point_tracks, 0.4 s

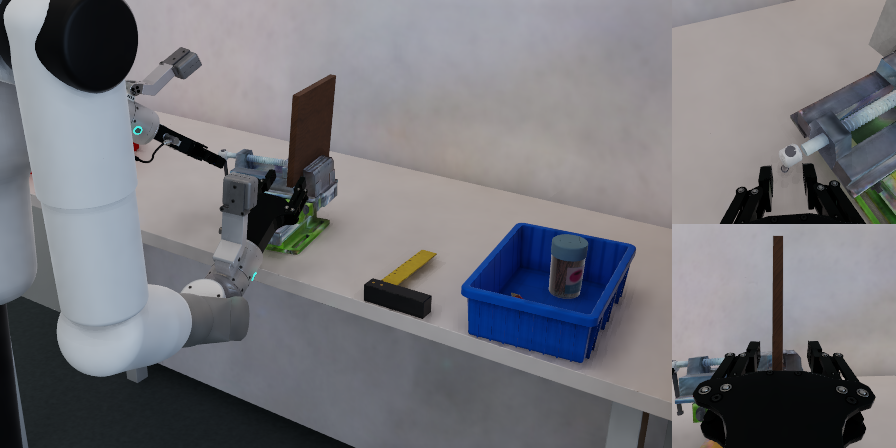R -76 -64 1358, 38 -71 60, 92 22 -31, 43. L -204 -108 1502, 63 30 72, 65 31 -69, 25. Camera 609, 0 -92 -40
0: (251.1, 239.0, 1.286)
1: (266.5, 177.2, 1.367)
2: (304.7, 186.1, 1.348)
10: (158.0, 132.2, 1.416)
11: (221.0, 162.5, 1.487)
12: (205.8, 155.5, 1.518)

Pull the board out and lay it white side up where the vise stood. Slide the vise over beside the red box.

0: (247.2, 238.0, 1.288)
1: (263.4, 176.4, 1.370)
2: (300.7, 185.1, 1.350)
10: (159.9, 134.6, 1.419)
11: (221.5, 166.5, 1.491)
12: (206.2, 159.7, 1.522)
